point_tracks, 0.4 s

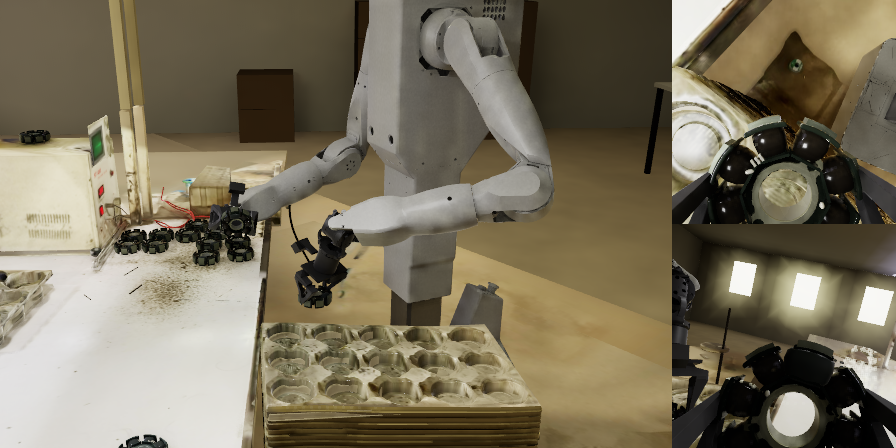R -261 -9 1808, 27 2 -96, -95 -13 -27, 81. L -54 174 1738, -29 76 58, 69 -25 68, 81. Base. Head 0 63. Camera 858, 0 -94 -34
0: (230.8, 220.1, 1.924)
1: (255.6, 223.2, 1.822)
2: (217.3, 218.0, 1.794)
10: (328.2, 258.0, 1.669)
11: (328.4, 286.9, 1.772)
12: (300.0, 299.5, 1.704)
base: (0.000, 0.000, 0.000)
head: (0.000, 1.098)

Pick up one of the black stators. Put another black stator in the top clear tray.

0: (234.4, 222.1, 1.896)
1: (258.7, 221.7, 1.795)
2: (225.9, 216.3, 1.769)
10: (350.7, 277.4, 1.637)
11: (346.9, 307.2, 1.734)
12: (324.5, 319.8, 1.672)
base: (0.000, 0.000, 0.003)
